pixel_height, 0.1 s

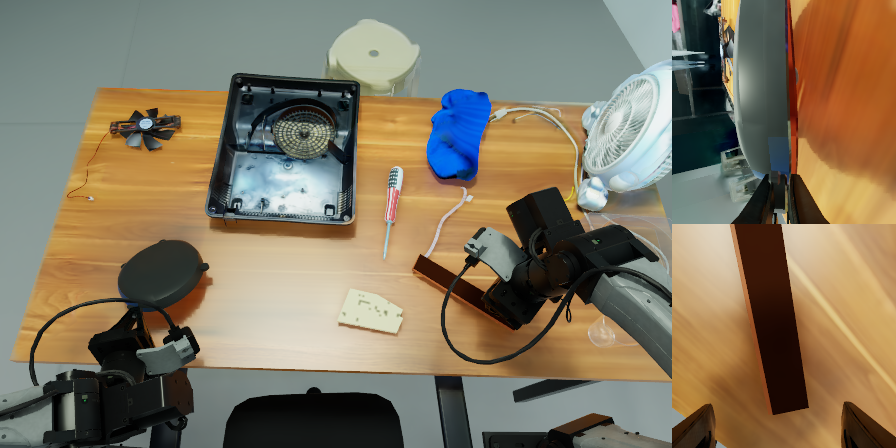R 293 711 236, -4 99 15, 66 -9 74, 64. L -289 740 200, -14 43 89, 15 90 -41, 9. Camera 818, 3 89 45, 100 -4 0

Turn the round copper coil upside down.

R504293107500500500501 L128318068504498510491
